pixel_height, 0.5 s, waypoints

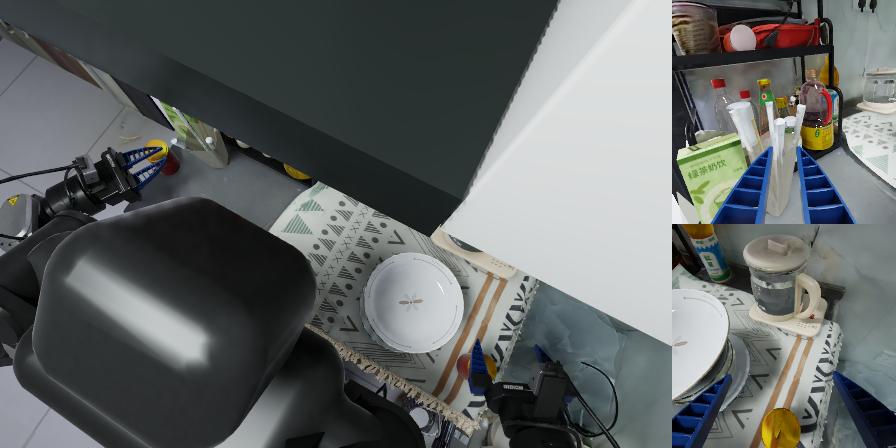R 311 761 -5, 7 60 80, 100 1 -9, 102. L -376 771 389, 87 -4 50, 50 9 -86, 23. Camera 963, 0 96 30, 100 0 0

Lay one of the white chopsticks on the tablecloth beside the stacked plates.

L167158170516481485499
